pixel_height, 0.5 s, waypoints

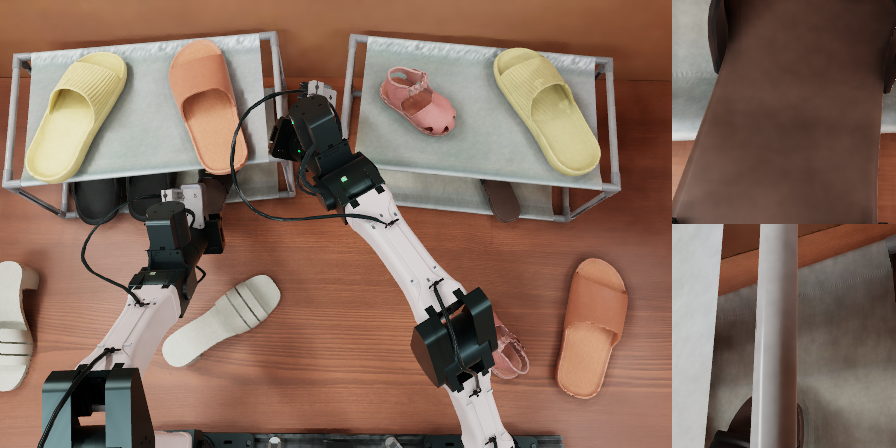R -93 774 403, -49 57 66, 80 59 8, 12. L -252 902 275, 3 73 68, 100 -6 3, 50. Camera 969, 0 96 28, 100 0 0

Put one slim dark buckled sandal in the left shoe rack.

R282126195500499500488 L201203043509493506479
